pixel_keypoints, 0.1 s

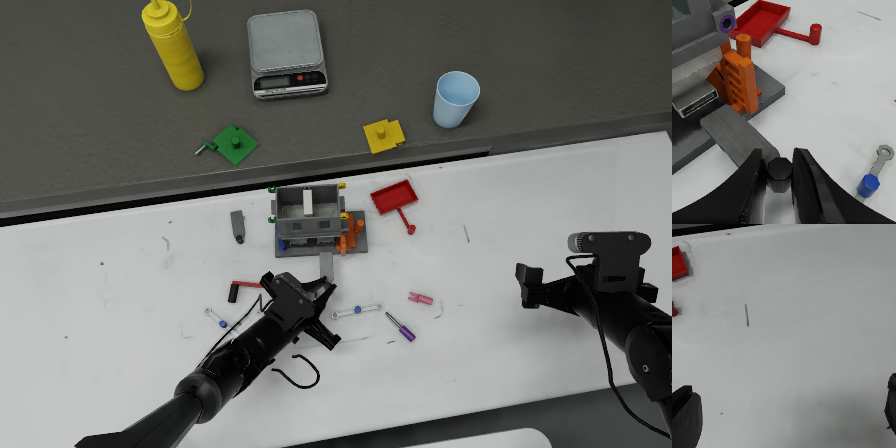R 315 68 615, 0 -25 97, 100 0 0, 98. L -19 110 745, 57 -40 72, 74 63 -24, 13. Camera 794, 0 -38 -92

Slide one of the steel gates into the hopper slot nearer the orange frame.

R774628500679572500765572500 L443648520493595519485584515
